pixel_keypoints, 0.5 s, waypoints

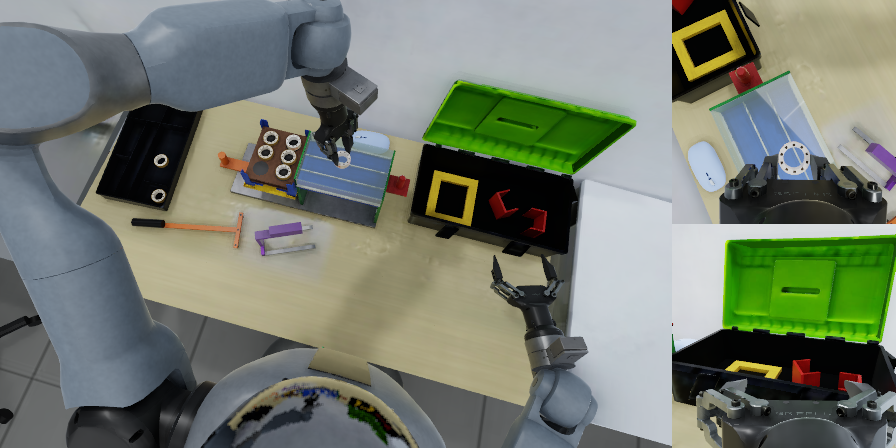R 403 68 852, -2 -84 55, 100 -2 1, 103. L 12 -139 798, 13 41 90, -67 71 -23, 34. Camera 948, 0 -31 -95

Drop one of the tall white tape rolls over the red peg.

L531351494532410500538401491
